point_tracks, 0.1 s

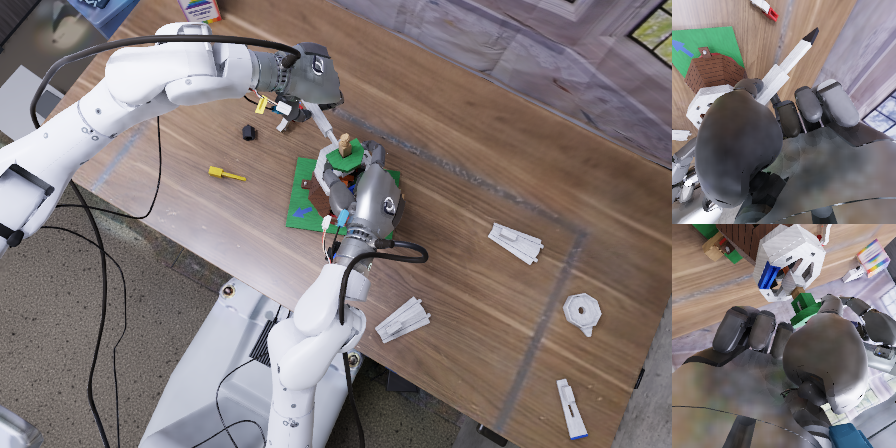R 19 -107 739, -37 -50 78, -87 48 -10, 59, tips -43 -134 239, -43 -208 241, -13 -152 139, 9 -147 136, 26 -157 126. L -38 -204 773, -7 5 100, 85 -52 9, 13, tips -32 147 234, -33 169 234, -12 143 142, 9 141 144, 23 151 131. Camera 956, 0 -23 -97
0: (377.8, 193.0, 0.645)
1: (366.4, 151.6, 0.743)
2: (326.9, 172.9, 0.735)
3: (-0.043, -0.134, 0.239)
4: (-0.043, -0.208, 0.241)
5: (-0.013, -0.152, 0.139)
6: (0.009, -0.147, 0.136)
7: (0.026, -0.157, 0.126)
10: (316.6, 86.9, 0.653)
11: (322.8, 106.9, 0.774)
12: (307.1, 116.1, 0.771)
13: (-0.032, 0.147, 0.234)
14: (-0.033, 0.169, 0.234)
15: (-0.012, 0.143, 0.142)
16: (0.009, 0.141, 0.144)
17: (0.023, 0.151, 0.131)

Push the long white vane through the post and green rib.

0: (377.8, 192.9, 0.645)
1: (355.8, 157.3, 0.741)
2: (337.7, 167.0, 0.737)
3: (-0.043, -0.133, 0.239)
4: (-0.043, -0.207, 0.241)
10: (318.3, 89.2, 0.651)
11: (321.2, 110.6, 0.772)
12: (311.8, 116.2, 0.770)
15: (-0.012, 0.144, 0.142)
